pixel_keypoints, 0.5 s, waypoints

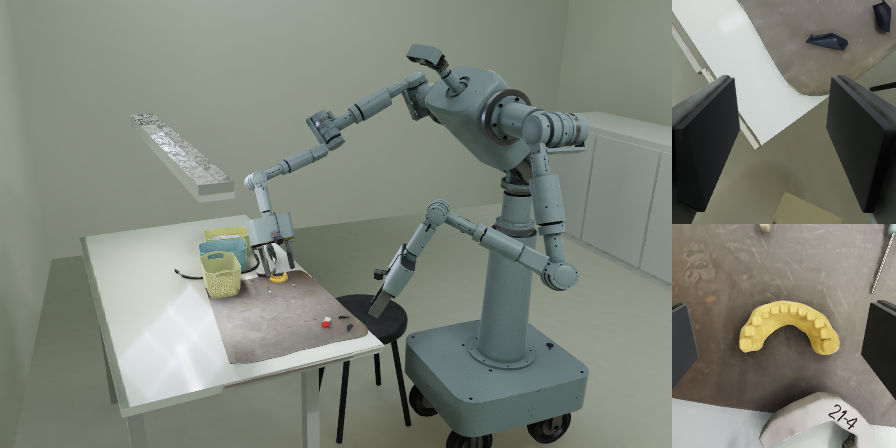R -187 145 2002, 23 97 -3, -84 18 -51, 85. L 108 225 1624, -47 80 37, 17 -34 93, 46. Camera 866, 0 -94 -34

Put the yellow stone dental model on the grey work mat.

R436524502456572501430580504 L562573501540616499539630504
